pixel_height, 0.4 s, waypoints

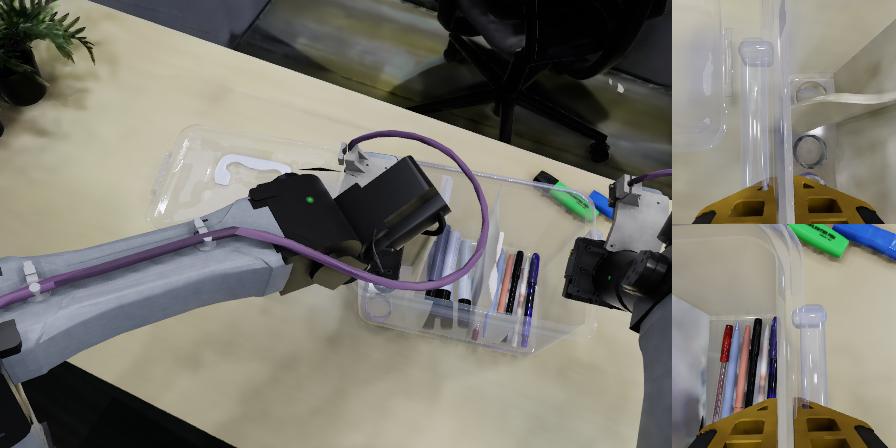R 296 582 256, 5 85 53, 97 8 -22, 3. L 34 578 292, 17 85 51, 97 -6 -22, 3. Camera 727, 0 88 47, 100 0 0

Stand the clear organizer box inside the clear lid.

R606247191503501500497 L367218193502500498497
